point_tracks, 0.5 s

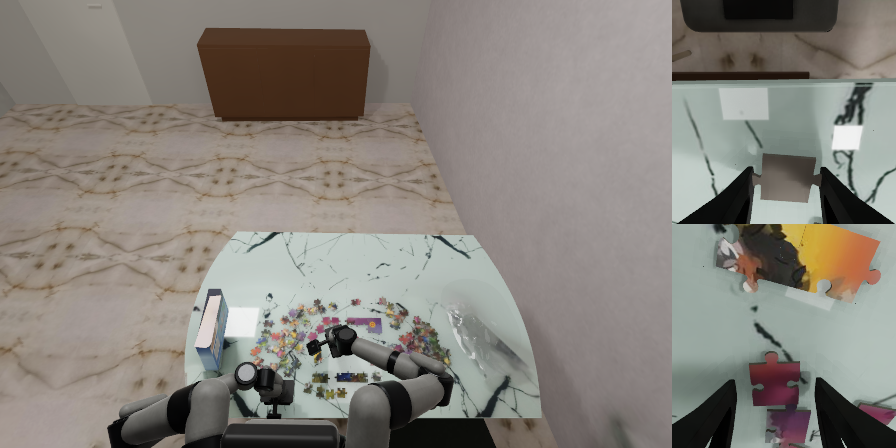R 3 464 1242, -3 67 75, -33 -71 62, 45. L -188 585 1126, -4 67 74, -100 -3 -2, 37. Camera 1245, 3 -67 -74
0: (338.1, 335.9, 1.153)
1: (339.9, 357.9, 1.222)
2: (334.0, 341.3, 1.262)
10: (276.7, 387.7, 1.037)
11: (271.4, 398.4, 1.125)
12: (288.5, 398.8, 1.127)

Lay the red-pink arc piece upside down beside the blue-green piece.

0: (338.0, 336.9, 1.157)
1: (339.7, 358.7, 1.227)
2: (333.9, 342.3, 1.267)
10: (276.9, 388.2, 1.036)
11: (272.4, 399.1, 1.124)
12: (287.9, 399.4, 1.125)
